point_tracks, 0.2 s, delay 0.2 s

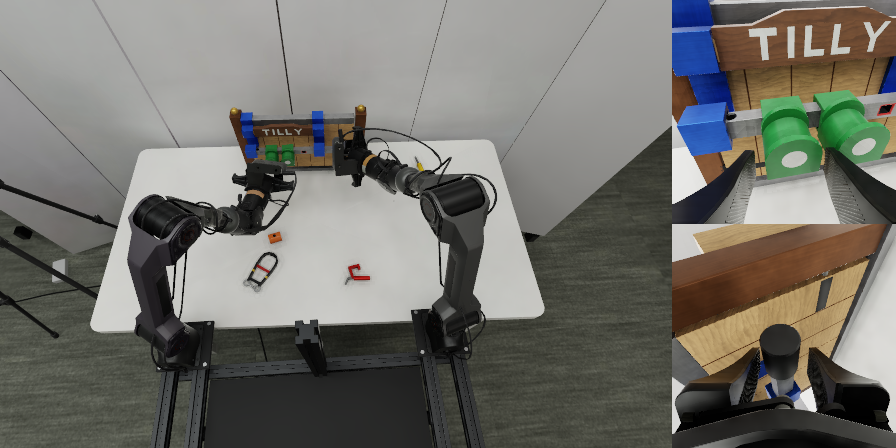R 19 -208 1005, -51 -44 74, 0 86 51, 41. L -182 -163 988, 14 -73 67, 99 13 -7, 48. Camera 936, 0 -47 -88
0: (367.2, 163.5, 0.916)
1: (342.7, 139.6, 0.989)
2: (342.6, 160.4, 1.020)
10: (258.0, 194.3, 0.907)
11: (282.4, 166.8, 0.986)
12: (258.6, 163.9, 0.990)

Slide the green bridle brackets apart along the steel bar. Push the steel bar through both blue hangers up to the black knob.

0: (378.8, 168.4, 0.890)
1: (353.6, 143.5, 0.965)
2: (352.5, 164.6, 0.994)
10: (254.4, 200.2, 0.886)
11: (277.6, 171.5, 0.966)
12: (254.9, 169.3, 0.970)
